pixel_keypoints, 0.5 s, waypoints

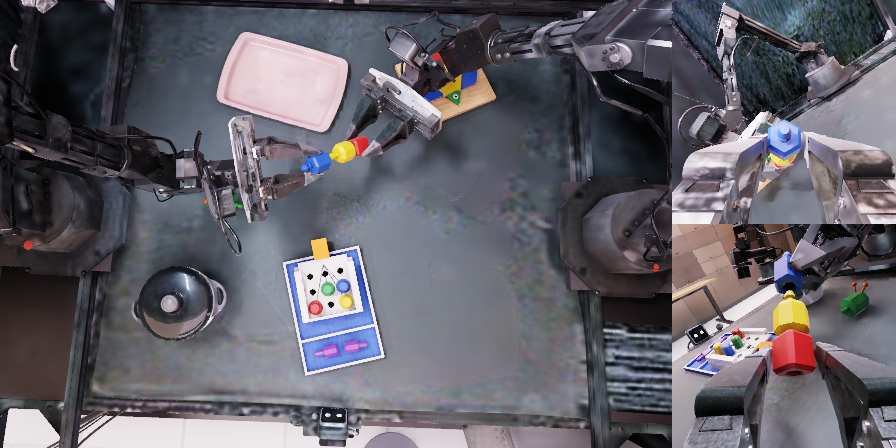R 37 -125 638, -73 67 -16, -66 -62 42, 31. L -31 -89 589, 100 -6 -4, 7 88 46, 25. Camera 708, 0 -15 -99

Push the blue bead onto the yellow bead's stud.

R576312499533392503514371496 L406413511486421506484388515
